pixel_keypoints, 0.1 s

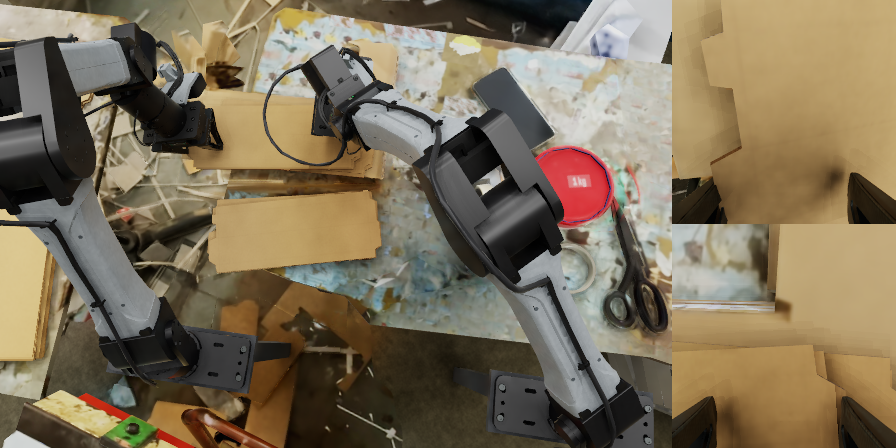R 9 -186 874, -10 -19 98, 99 10 12, 60. L -237 -139 872, 31 28 91, 95 -5 -31, 61. Camera 868, -7 -24 -97

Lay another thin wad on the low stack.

R507334467473329466515337472 L324332478390375477354381481
